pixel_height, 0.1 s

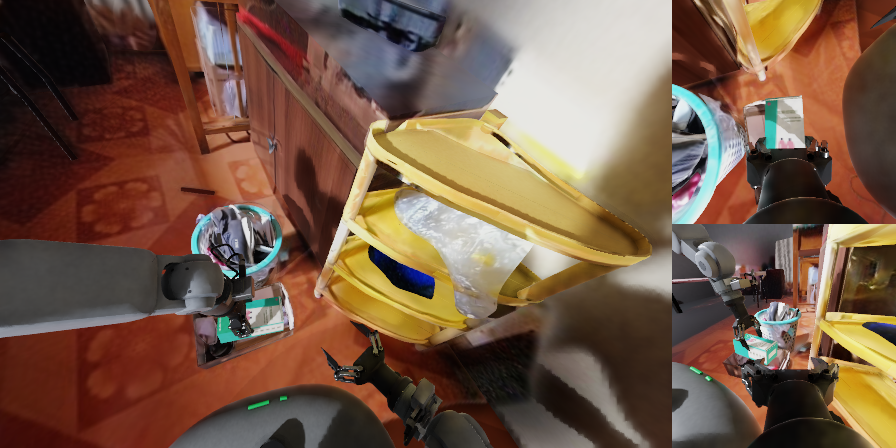R 121 636 139, -62 41 67, 74 4 67, 97. L -103 730 197, 23 97 9, 24 4 -97, 74. Camera 909, 15 79 59, 98 -18 0

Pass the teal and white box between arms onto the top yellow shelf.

R328334288509476508500 L261315241512539498486
